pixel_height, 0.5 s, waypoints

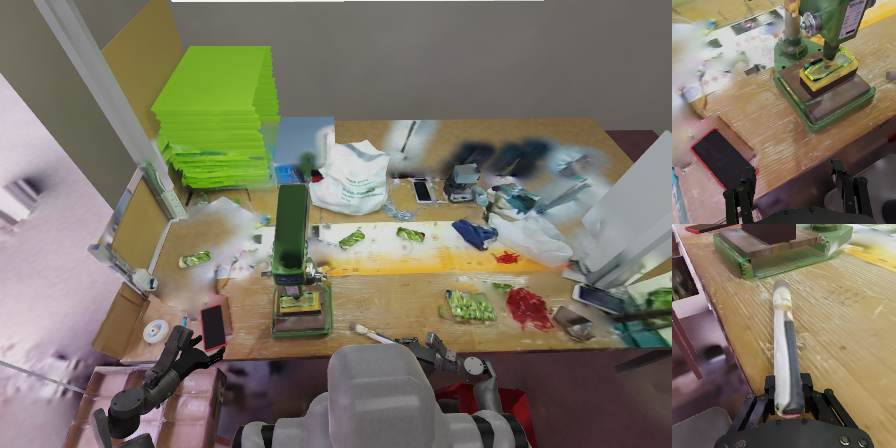R 222 1161 375, -87 27 40, 42 0 91, 23. L -349 913 296, 32 59 74, 92 -1 -39, 72. Camera 1173, 0 78 62, 100 0 0

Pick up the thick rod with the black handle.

R398343037499499500477
